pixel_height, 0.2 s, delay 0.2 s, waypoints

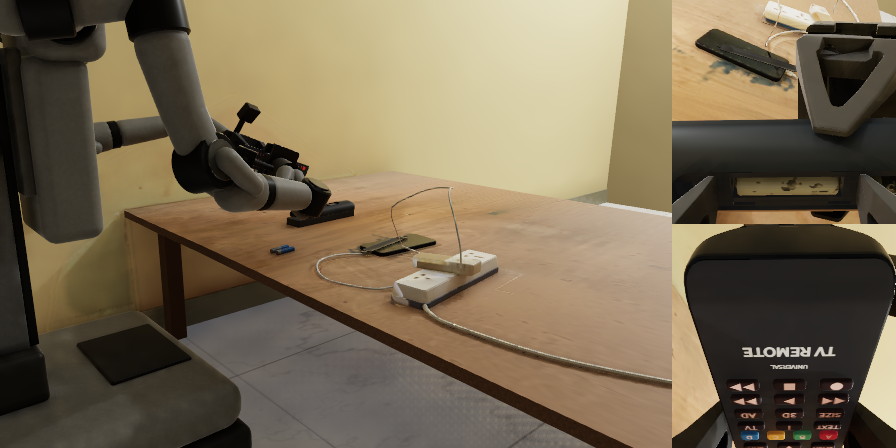R -169 185 1306, -51 -11 85, 38 -92 11, 46. L -178 184 1342, 73 22 -65, -58 -31 -75, 59. Camera 341, 0 25 97, 100 0 0

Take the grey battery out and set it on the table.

R262161156500499500454 L261160153501500500486
